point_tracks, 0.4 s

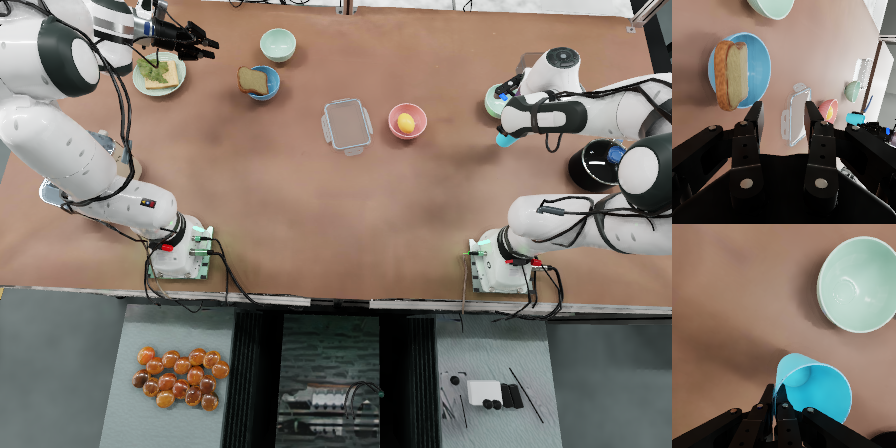R 559 -302 1116, 12 22 97, 84 -54 1, 6. L -390 -551 1080, 79 -1 62, 58 -35 -74, 39. Camera 1116, 1 -28 -96
0: (521.7, 112.2, 1.000)
1: (503.6, 134.0, 1.116)
2: (510.1, 129.7, 1.116)
10: (171.8, 37.6, 1.006)
11: (215.8, 43.1, 1.059)
12: (210.1, 56.7, 1.102)

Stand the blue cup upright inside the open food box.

0: (529.3, 104.4, 0.956)
1: (509.7, 127.2, 1.073)
2: (515.0, 123.7, 1.073)
10: (171.9, 37.6, 1.006)
11: (215.8, 43.2, 1.059)
12: (210.1, 56.7, 1.102)
